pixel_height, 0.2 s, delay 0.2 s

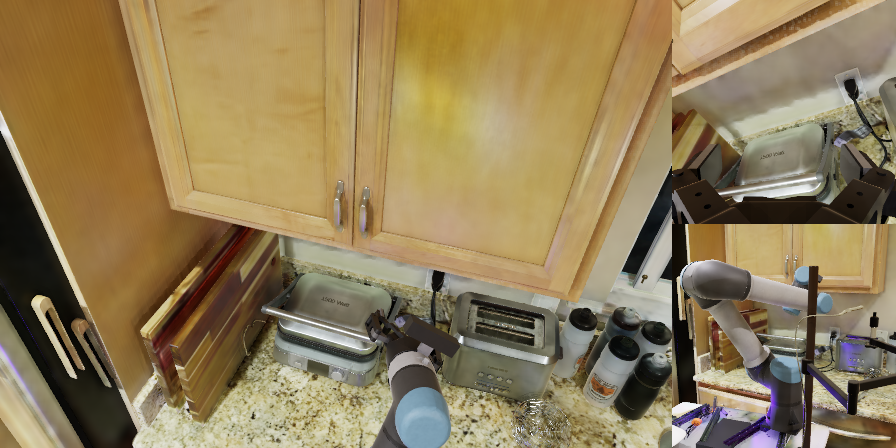R 122 777 656, 0 36 93, 87 46 -18, 85. Camera 1226, 0 63 78, 100 0 0

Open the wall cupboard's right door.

R389298492541484489500
